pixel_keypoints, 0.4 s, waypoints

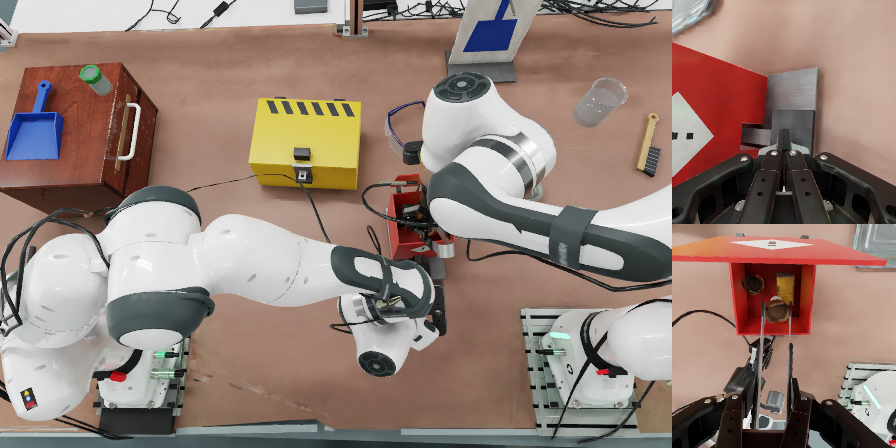R 200 17 799, 12 53 84, 99 -9 -8, 42. L 211 124 1017, 40 -37 84, 15 93 33, 0. Camera 1038, -5 -32 -95

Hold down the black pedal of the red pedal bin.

R599458533587510527598509532 L568611514581582515580568513
